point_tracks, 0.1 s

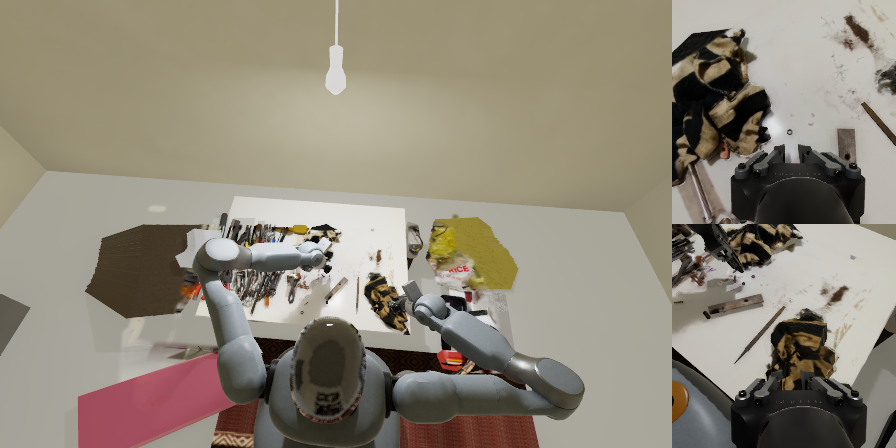R 217 307 1297, -28 14 95, 85 -42 31, 24. L -40 205 1472, 20 31 93, 78 53 -34, 18. Camera 1376, 1 -56 -83
0: (404.8, 303.9, 1.183)
1: (386.0, 303.8, 1.290)
2: (394.8, 298.3, 1.304)
10: (320.8, 264.0, 1.360)
11: (330.5, 271.7, 1.465)
12: (324.0, 266.8, 1.478)

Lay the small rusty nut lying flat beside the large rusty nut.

0: (404.8, 303.8, 1.183)
1: (385.9, 303.8, 1.290)
2: (394.8, 298.3, 1.304)
10: (322.0, 263.5, 1.365)
11: (331.5, 271.1, 1.470)
12: (325.0, 266.4, 1.483)
